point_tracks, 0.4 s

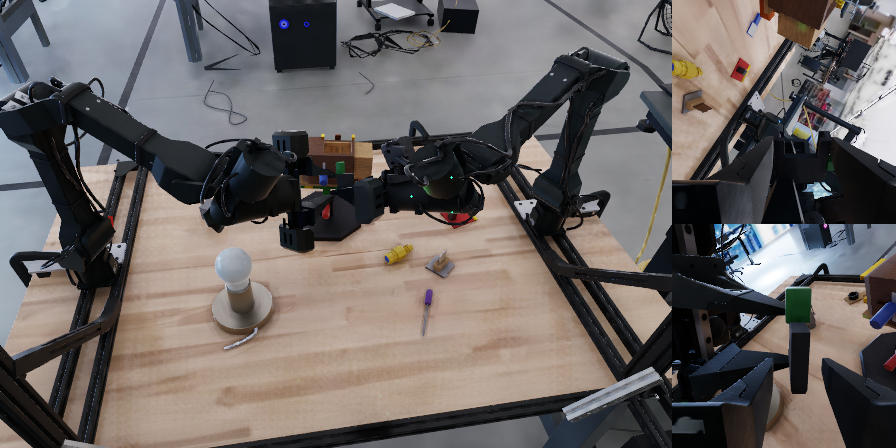R 21 -53 772, -86 -6 51, 51 -23 83, 30. L -13 -64 773, 72 -20 66, -4 -97 -25, 35. Camera 726, 0 -73 -69
0: (417.6, 194.0, 0.711)
1: (341.1, 194.7, 0.751)
2: (355.9, 189.4, 0.793)
10: (268.9, 197.2, 0.694)
11: (327.4, 168.6, 0.766)
12: (329.0, 201.5, 0.780)

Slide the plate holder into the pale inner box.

0: (415.3, 194.3, 0.713)
1: (343.6, 192.9, 0.765)
2: (349.5, 190.8, 0.782)
10: (268.5, 195.9, 0.693)
11: (327.8, 177.9, 0.769)
12: (328.5, 189.9, 0.774)
